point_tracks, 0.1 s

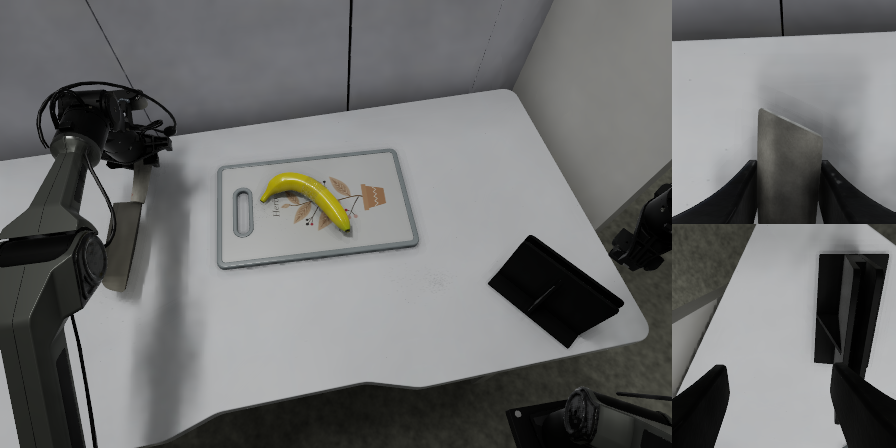R 403 21 571, 14 33 93, -71 69 -14, 59. L -368 -120 815, -5 19 98, 99 -14 8, 35. Camera 700, 0 -50 -87
0: (694.9, 206.9, 0.459)
1: (654.8, 219.4, 0.576)
2: (618.4, 260.4, 0.565)
10: (115.6, 137.0, 0.697)
11: (158.8, 159.5, 0.817)
12: (129.4, 163.1, 0.813)

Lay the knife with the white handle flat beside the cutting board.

0: (695.0, 207.1, 0.459)
1: (655.1, 219.1, 0.576)
2: (618.1, 260.7, 0.565)
10: (125.1, 147.2, 0.725)
11: (156.3, 168.8, 0.844)
12: (145.9, 170.2, 0.842)
